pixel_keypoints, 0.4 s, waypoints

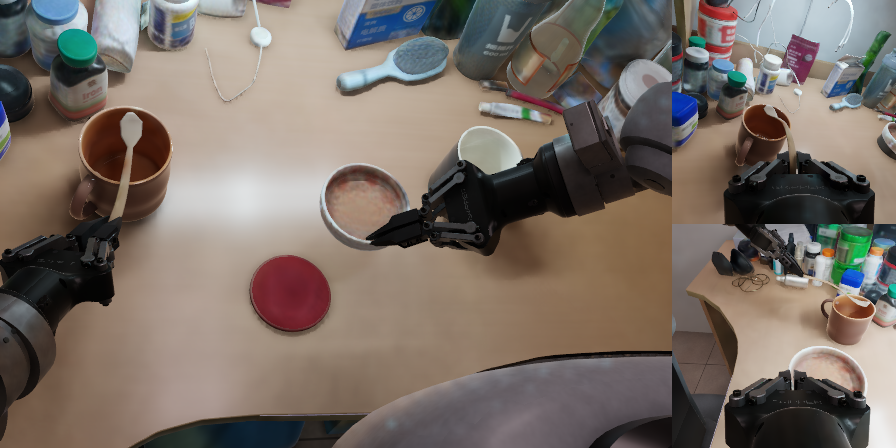R 39 15 765, -89 30 34, -14 -90 42, 4. L -206 -2 705, 16 -43 89, 99 8 -13, 10. Camera 828, 25 -44 -86

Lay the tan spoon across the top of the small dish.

R654468500541536501537510499 L175596488259476477239472477
